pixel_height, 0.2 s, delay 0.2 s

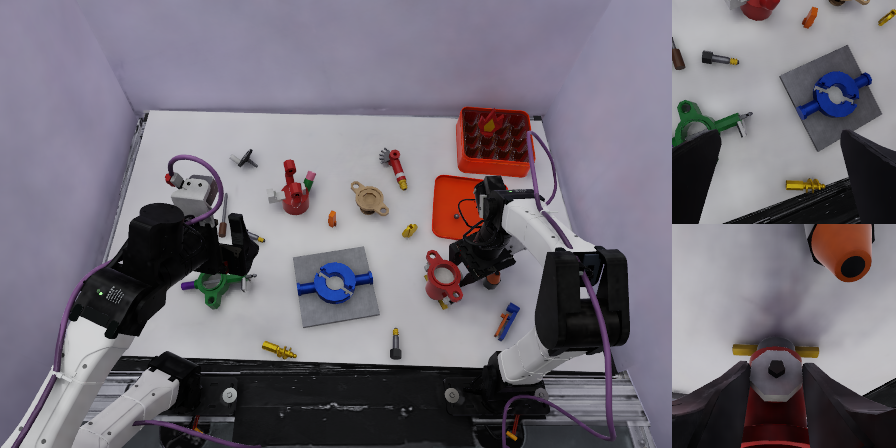R 274 905 413, 0 100 0, 43 0 -90, 36. L -181 702 377, 37 54 76, 93 -24 -28, 87. Camera 965, 0 86 51, 100 0 0

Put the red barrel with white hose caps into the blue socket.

R460271068500499500464 L231243263
